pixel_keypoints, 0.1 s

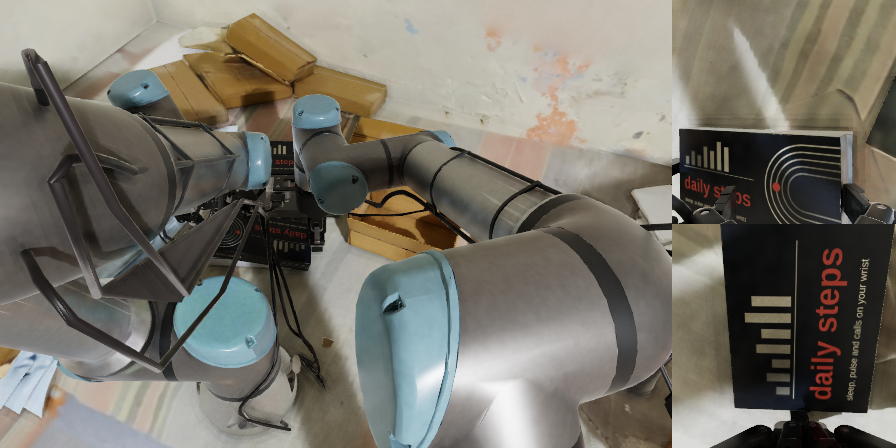R -38 44 909, -2 69 72, -3 -72 69, 1. L -204 5 856, 24 62 75, -97 17 17, 88. Camera 702, 0 -68 -73

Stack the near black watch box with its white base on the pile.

R481466497481535500481526495 L357443506363514505412500506
